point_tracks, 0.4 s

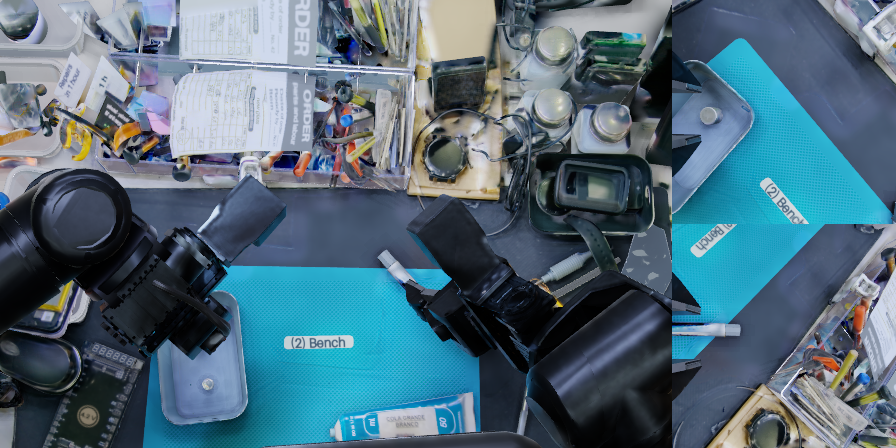R 99 56 1052, -35 -18 92, 75 -65 16, 35. L -142 99 1045, 0 24 97, 75 64 -16, 32. Camera 1118, 0 -24 -97
0: (493.1, 311.2, 0.942)
1: (414.9, 298.3, 1.048)
2: (454.7, 262.6, 1.057)
10: (174.9, 304.0, 0.928)
11: (212.1, 340.8, 1.041)
12: (174.0, 306.4, 1.049)

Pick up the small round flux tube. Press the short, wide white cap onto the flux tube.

0: (481.4, 326.6, 0.979)
1: (406.5, 310.3, 1.085)
2: (444.2, 276.5, 1.093)
10: (179.3, 317.9, 0.965)
11: (215.4, 351.7, 1.077)
12: (178.4, 319.4, 1.086)
